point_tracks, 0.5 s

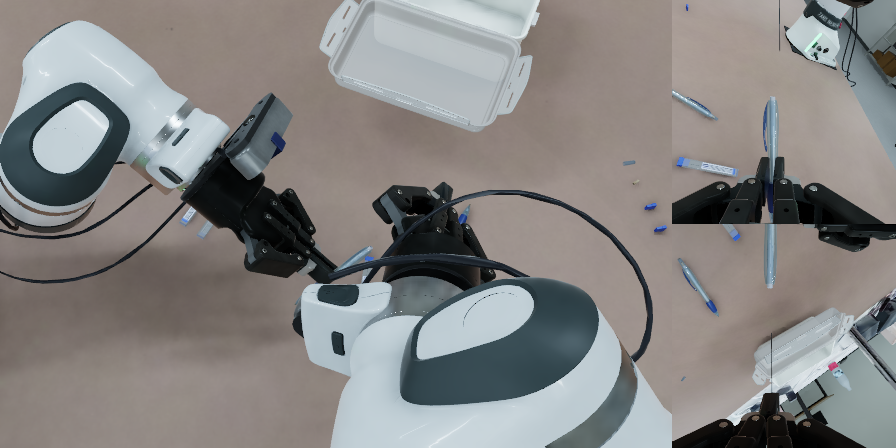R 99 -25 644, 18 -54 82, -74 -63 -24, 1. L -14 52 733, 72 64 27, -18 55 -82, 8. Camera 799, 1 -43 -90
0: (431.6, 272.8, 0.546)
1: (447.8, 204.3, 0.647)
2: (432.4, 190.4, 0.642)
10: (239.0, 199.8, 0.700)
11: (320.7, 279.8, 0.721)
12: (325.8, 264.1, 0.744)

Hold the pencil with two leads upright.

0: (412.5, 289.5, 0.555)
1: (432.4, 218.5, 0.655)
2: (417.4, 205.3, 0.651)
10: (235.5, 201.7, 0.693)
11: (318.0, 282.2, 0.714)
12: (323.0, 268.0, 0.735)
